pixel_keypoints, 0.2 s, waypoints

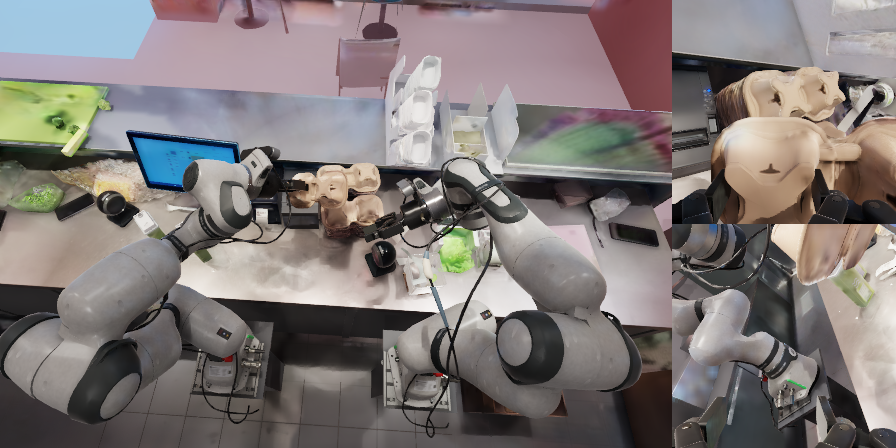R 84 31 976, -91 40 14, 4 -23 97, 72. L -114 -108 1050, 59 -1 81, 81 2 -59, 66. Camera 1250, 2 -47 -88

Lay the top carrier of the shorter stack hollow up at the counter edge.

R545495519503510514503500505 L409452530455457483442453511
